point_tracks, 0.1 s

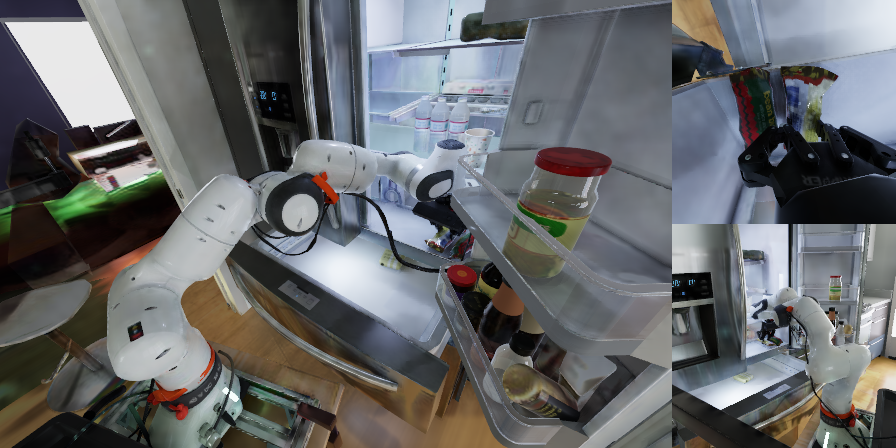R 378 38 914, 24 71 66, -66 -37 65, 41. Camera 863, -9 -82 -57
0: (447.3, 208.9, 0.835)
1: (454.7, 238.8, 0.894)
2: (438.1, 231.7, 0.934)

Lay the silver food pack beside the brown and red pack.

0: (446.9, 208.0, 0.833)
1: (457.9, 239.6, 0.884)
2: (434.5, 229.5, 0.940)
